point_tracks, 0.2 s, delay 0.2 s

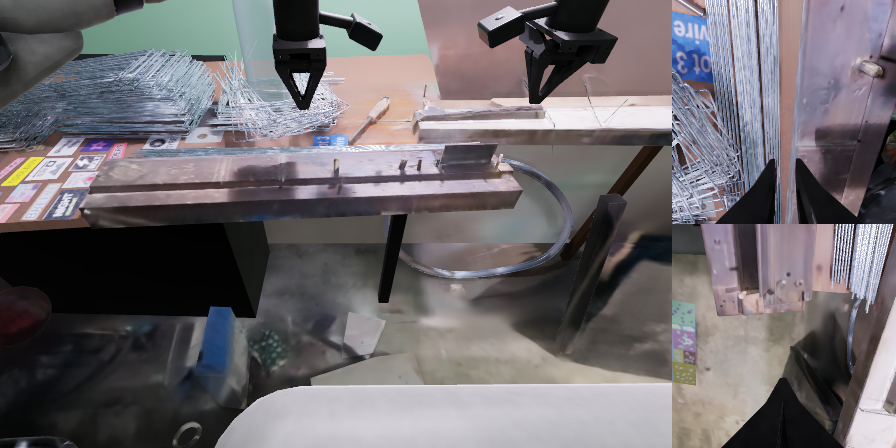R 290 -184 478, 0 70 72, -6 -72 70, 0. L -50 -187 501, 0 69 73, 10 72 -68, 12. Base. Camera 369, 0 -70 -72
0: (581.8, -2.6, 0.391)
1: (540.9, 99.5, 0.471)
2: (534.3, 93.2, 0.485)
10: (296.3, 7.6, 0.414)
11: (303.4, 104.9, 0.490)
12: (302.6, 95.0, 0.512)
base: (0.000, 0.000, 0.000)

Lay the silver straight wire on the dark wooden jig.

0: (582.0, -2.6, 0.391)
1: (541.1, 99.4, 0.471)
2: (534.5, 93.2, 0.485)
10: (301.6, 44.5, 0.479)
11: (307.1, 125.4, 0.555)
12: (306.0, 116.1, 0.576)
